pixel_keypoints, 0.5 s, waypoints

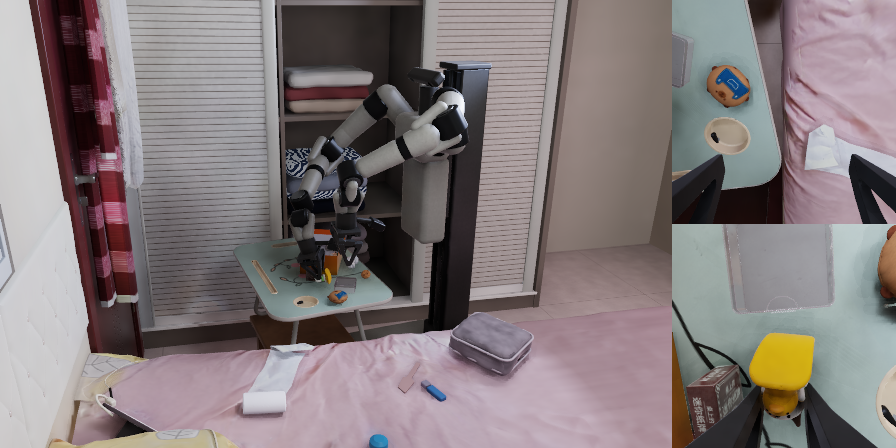R -54 161 1911, 32 88 35, -21 43 -88, 25. L 27 91 1699, -1 94 34, 21 33 -92, 79. Camera 851, 0 -94 -34

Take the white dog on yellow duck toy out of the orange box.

R471534503486576507482590498 L510488500513559498506537502
